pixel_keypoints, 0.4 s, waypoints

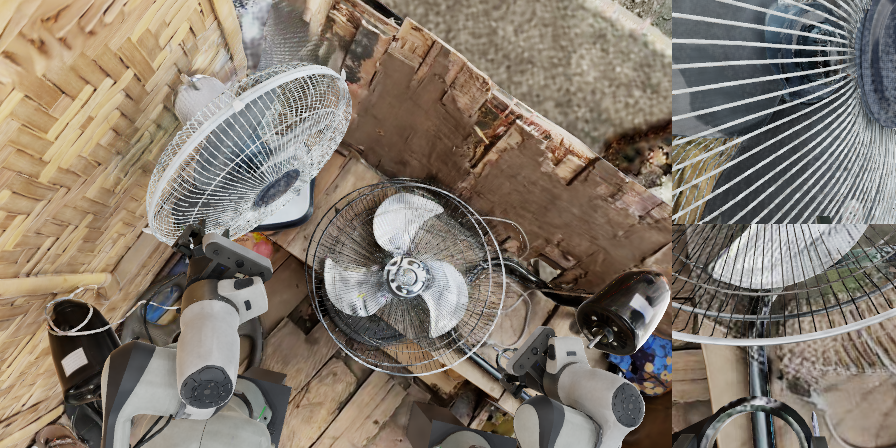R 402 318 1219, -23 3 97, 70 -68 19, 56. L -227 11 977, -15 -59 79, 76 44 47, 46. Camera 1469, 0 -14 -99

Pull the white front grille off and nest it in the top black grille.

R730756490691740495701723488 L363567499385516500352488497
